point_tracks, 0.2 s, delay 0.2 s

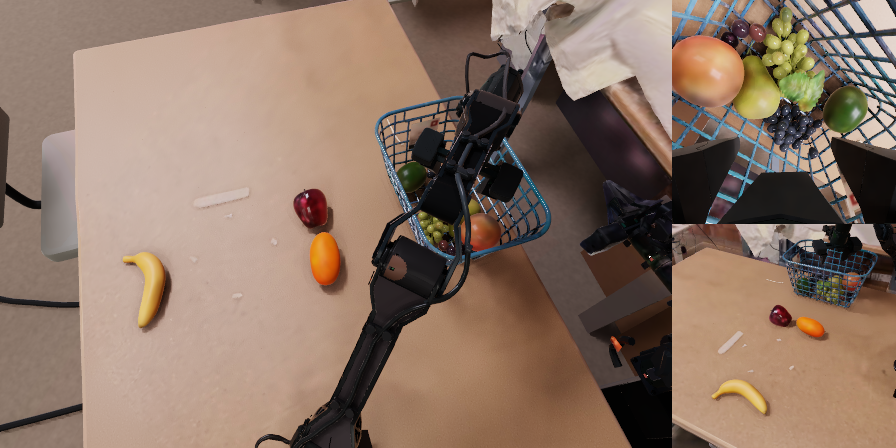R 232 -84 827, 10 25 96, -87 -45 21, 80. Camera 842, 1 -47 -88
0: (471.0, 153.9, 0.711)
1: (483.0, 191.1, 0.816)
2: (434.4, 168.6, 0.837)

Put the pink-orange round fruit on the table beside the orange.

0: (474.8, 185.8, 0.723)
1: (507.0, 222.3, 0.801)
2: (451.6, 218.9, 0.841)
